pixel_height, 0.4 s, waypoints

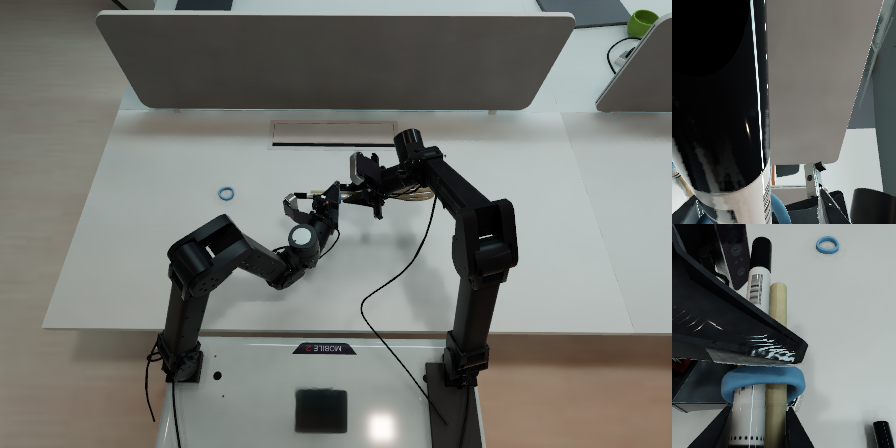R 29 828 532, -85 53 0, 1 2 100, 25. L -1 826 537, 36 0 93, 0 -100 0, 55. Camera 966, 0 88 48, 100 0 0

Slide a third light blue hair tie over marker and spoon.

R349195138500500500475 L330205134499500503502
